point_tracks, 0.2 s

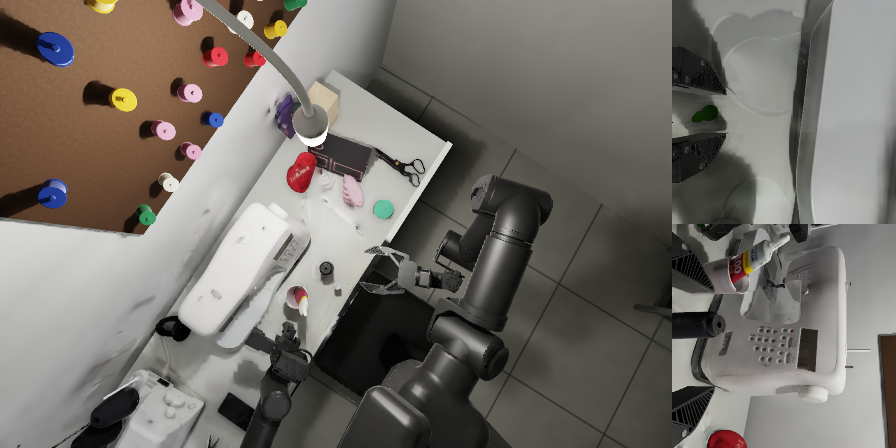R 75 119 952, -96 -12 26, 16 -98 12, 86. L -178 363 1100, -24 -4 97, 49 -87 9, 39. Camera 1154, 0 -11 -99
0: (403.6, 271.6, 0.921)
1: (359.1, 283.3, 0.946)
2: (364.4, 247.0, 0.958)
10: (286.2, 346.4, 0.984)
11: (287.4, 324.2, 1.103)
12: (278.5, 340.0, 1.098)

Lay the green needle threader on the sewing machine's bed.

0: (403.5, 271.6, 0.921)
1: (359.0, 283.5, 0.946)
2: (364.4, 247.0, 0.958)
10: (286.7, 346.2, 0.990)
11: (288.0, 324.2, 1.109)
12: (279.2, 339.7, 1.104)
